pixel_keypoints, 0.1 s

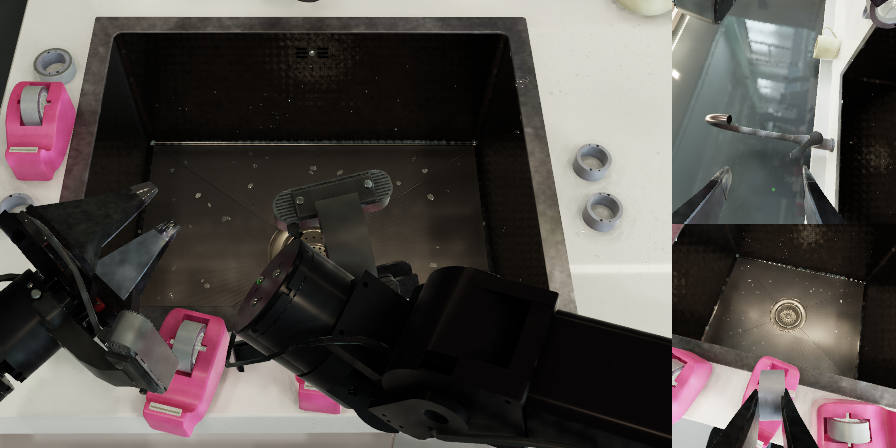R 4 55 622, -16 -16 97, 97 -22 12, 18. L -138 -5 600, 69 -65 32, 13 54 83, 50. Camera 686, 1 -51 -86

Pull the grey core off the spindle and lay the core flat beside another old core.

R588672481488595461515571465 L232690487390584480365503473
